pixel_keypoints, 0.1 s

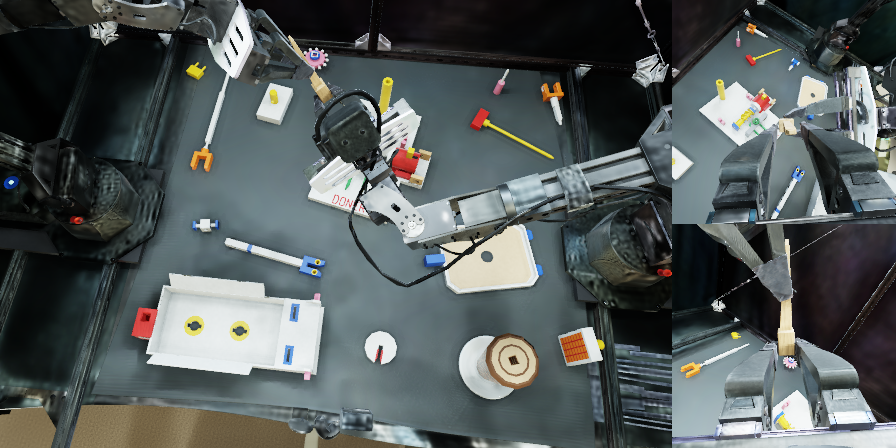R -13 -168 609, -48 -80 35, 82 -55 -15, 16. L -42 -195 569, 79 11 60, 36 71 -60, 20. Camera 802, 1 -38 -93

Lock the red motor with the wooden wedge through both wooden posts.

R536413500484317498496303502 L382220518476282520466261515
